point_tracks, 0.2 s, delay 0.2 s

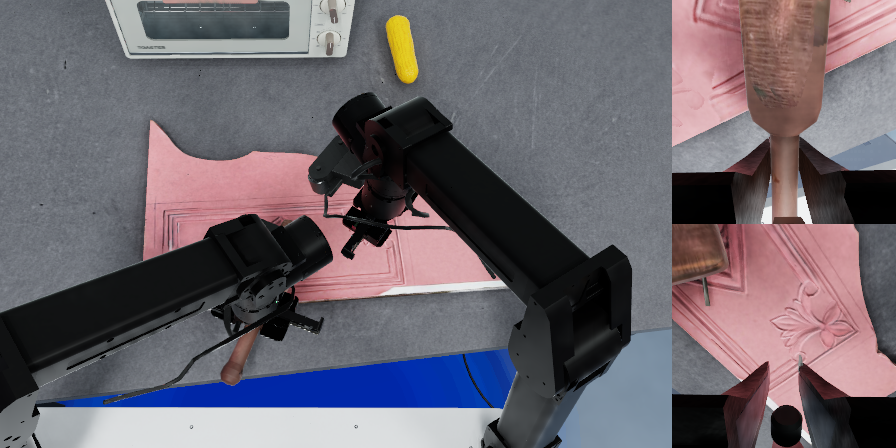R 55 3 833, -7 39 92, 57 -74 36, 23. L -107 128 802, -9 40 91, 93 35 -6, 21. Camera 850, 9 -38 -92
0: (388.9, 187.9, 0.723)
1: (367.1, 237.6, 0.826)
2: (383.9, 214.7, 0.841)
10: (253.3, 294.1, 0.693)
11: (270.5, 325.4, 0.801)
12: (242.3, 314.4, 0.803)

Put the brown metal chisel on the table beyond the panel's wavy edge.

0: (312.5, 199.1, 0.732)
1: (300.6, 247.1, 0.834)
2: (318.8, 223.7, 0.850)
10: (157.2, 292.5, 0.656)
11: (180.8, 322.6, 0.765)
12: (166.4, 317.0, 0.766)
